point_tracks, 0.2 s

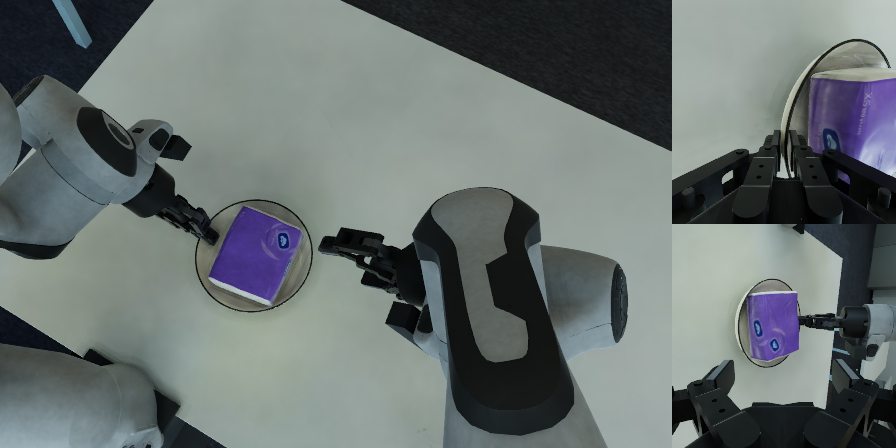R 14 48 735, -71 -6 71, -59 -50 -63, 85. L -206 15 912, 49 51 71, 75 17 -64, 8. Camera 924, 0 -34 -94
0: (424.4, 273.7, 0.650)
1: (370.4, 280.1, 0.768)
2: (322.3, 242.3, 0.702)
10: (150.4, 192.2, 0.827)
11: (210.8, 235.4, 0.903)
12: (200.0, 232.2, 0.921)

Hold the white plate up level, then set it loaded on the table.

10: (161.0, 195.7, 0.860)
11: (216.7, 237.8, 0.937)
12: (209.2, 235.7, 0.950)
